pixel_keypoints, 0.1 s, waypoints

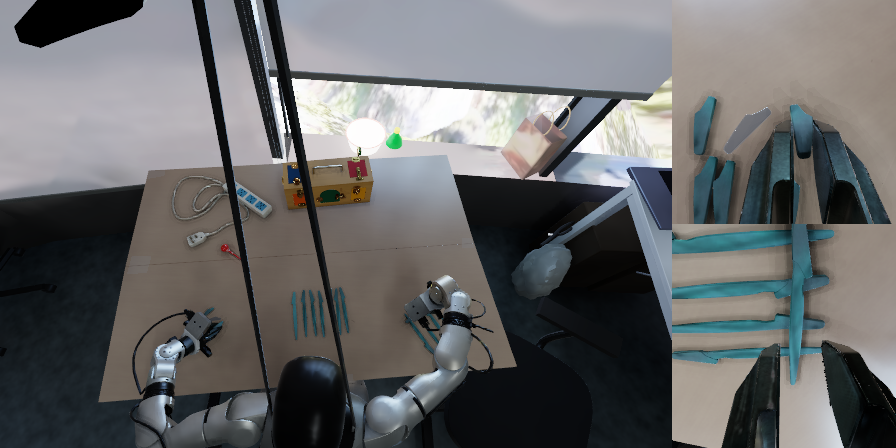R 272 244 958, -1 49 87, -46 -78 43, 23. L -349 304 957, 43 -16 89, 80 53 -29, 11. Camera 1021, 1 -47 -88

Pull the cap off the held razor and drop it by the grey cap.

R603605499597635498586612502 L348684501385657502380651499
